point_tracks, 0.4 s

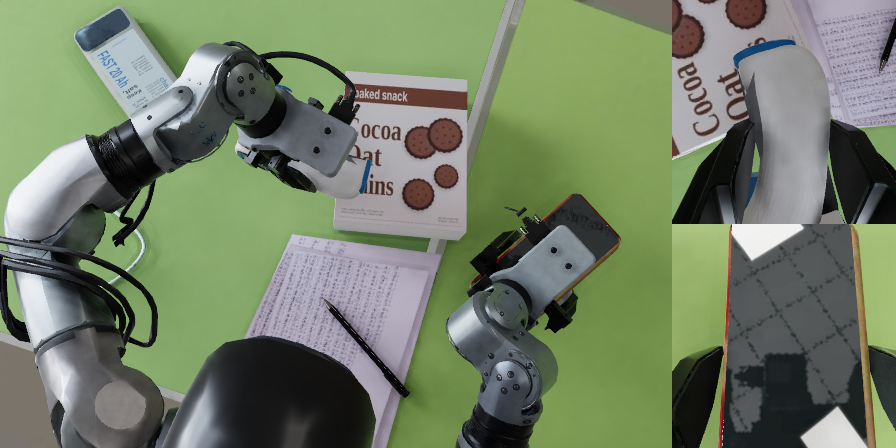R 224 47 911, 52 -29 81, 64 76 -14, 78. L -17 -57 861, 47 41 78, -51 85 -14, 39. Camera 966, 0 -16 -99
0: (503.0, 308.2, 0.814)
1: (512.1, 233.4, 0.917)
2: (572.4, 302.0, 0.904)
10: (256.1, 107.4, 0.767)
11: (304.8, 192.3, 0.856)
12: (334.1, 144.5, 0.865)

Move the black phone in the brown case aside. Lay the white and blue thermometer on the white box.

0: (503.0, 308.7, 0.814)
1: (516.4, 238.7, 0.917)
2: (568.1, 297.5, 0.905)
10: (354.7, 86.6, 0.782)
11: (401.4, 156.6, 0.876)
12: (414.1, 120.1, 0.883)
